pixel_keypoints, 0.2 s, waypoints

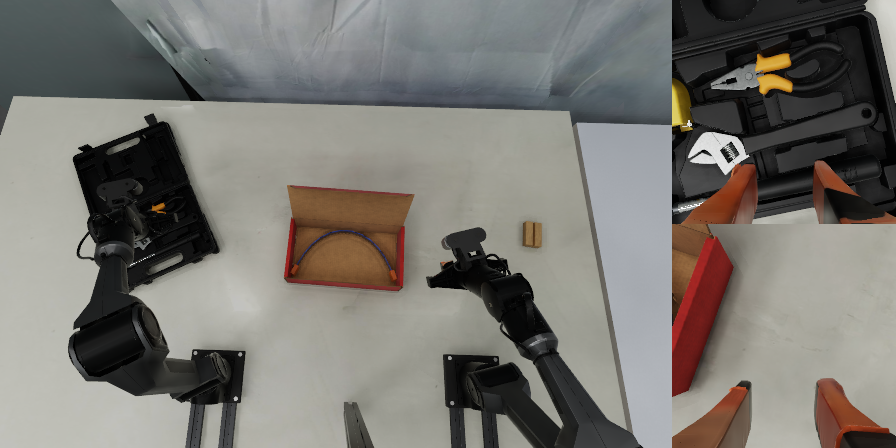R 257 90 845, -10 -10 99, 97 -22 7, 36. L -432 5 896, -10 1 99, 97 -22 10, 32. Camera 971, 0 -31 -95

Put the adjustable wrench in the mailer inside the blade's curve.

R642581500603566500629556500 L291497510324502508304503509
